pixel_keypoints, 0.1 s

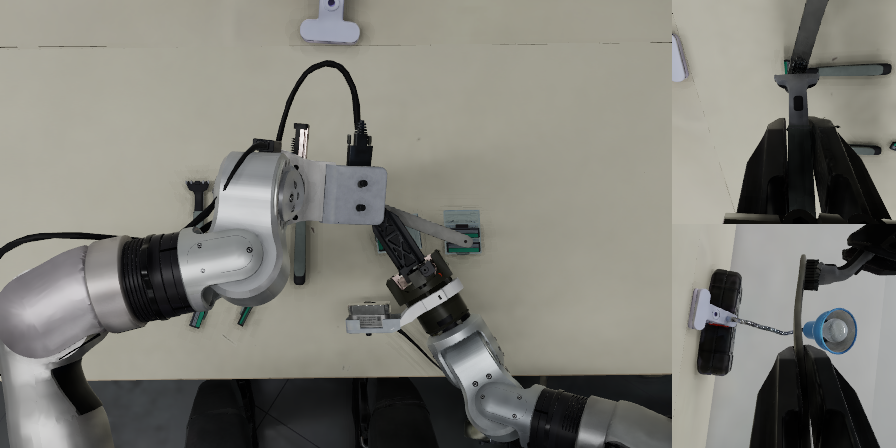R 42 -12 736, -54 -84 7, -14 1 -99, 5. L -38 -37 701, 13 -6 99, -8 99 7, 12. Camera 852, 0 -19 -98

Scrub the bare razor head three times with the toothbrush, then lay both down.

R606641500541491495540492502 L433445500459457499462426501
